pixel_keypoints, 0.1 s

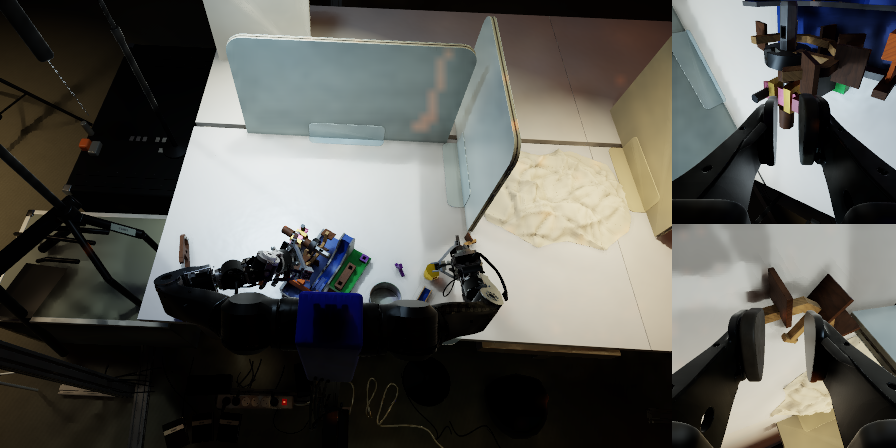R 400 121 1326, 18 8 98, -17 -98 11, 27. L -108 87 1158, 34 -9 94, -43 87 24, 15. Camera 1278, 1 -48 -88

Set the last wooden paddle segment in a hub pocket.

R626555514622562513620546512 L442557500461551499464540501
